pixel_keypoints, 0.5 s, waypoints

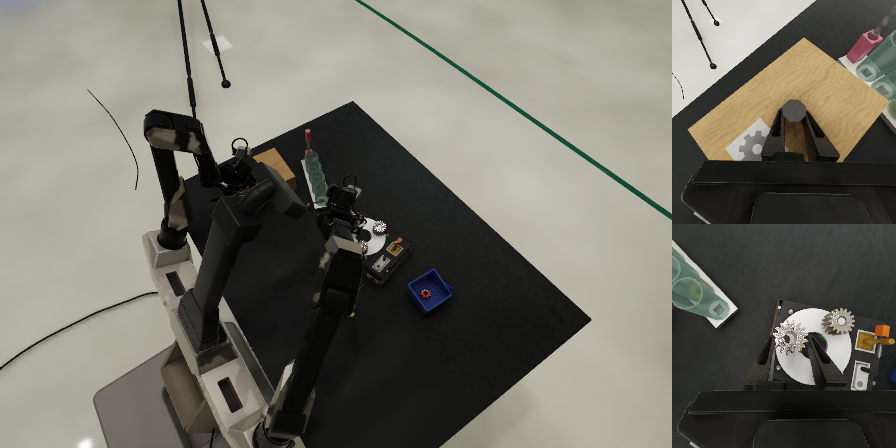R 48 -18 1127, 34 -10 94, 87 40 -28, 42. L -280 -179 1263, 20 -36 91, 97 20 -13, 26. Camera 1038, -1 -55 -84

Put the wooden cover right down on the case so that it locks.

R501498506511491500516495511 L405436500422424501417422499
